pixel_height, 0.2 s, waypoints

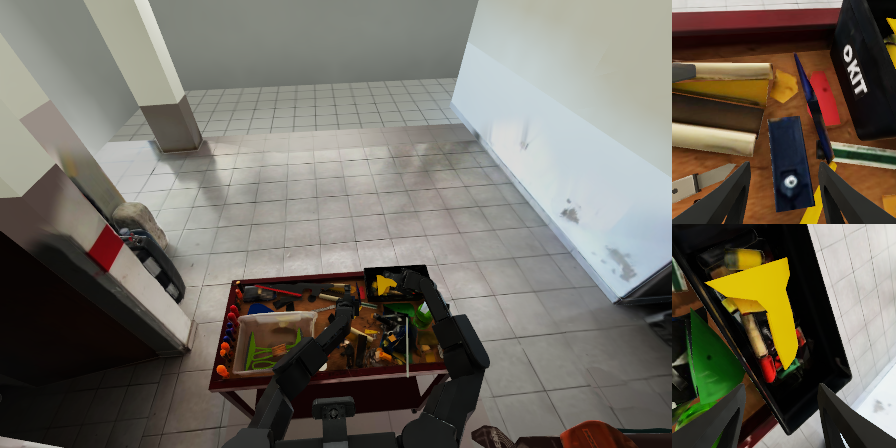R 270 1078 682, -2 85 53, 35 -49 80, 52. L 40 1212 660, 16 70 69, 99 -10 -13, 49. Camera 1264, -2 72 70, 100 2 0

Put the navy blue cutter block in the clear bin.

R403282186500500500501 L351303053500501498501
